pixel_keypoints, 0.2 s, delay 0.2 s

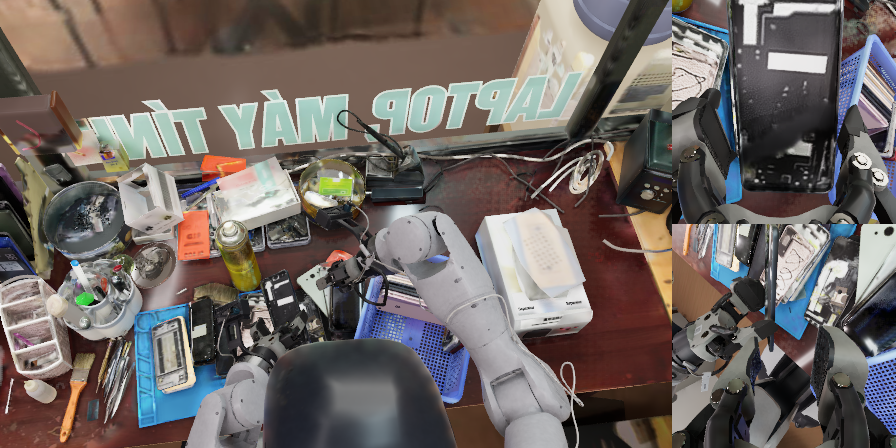R -15 111 1178, -65 37 67, 66 -16 73, 41. L -100 195 1232, 28 -46 85, 79 -39 -47, 83. Camera 1332, 0 -46 -89

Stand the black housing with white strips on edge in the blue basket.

R514555516462596510482588508 L432707495472630488438655493
